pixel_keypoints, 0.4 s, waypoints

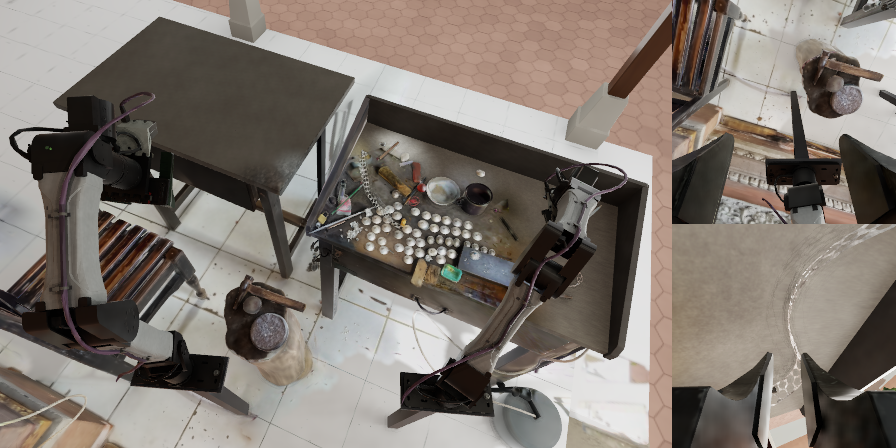R 634 62 1058, 41 44 80, 91 -18 -37, 22. L -381 -50 780, 2 6 100, 100 8 -2, 87. Camera 969, 3 -52 -85

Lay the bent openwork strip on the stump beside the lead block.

R731516516720542516737539516
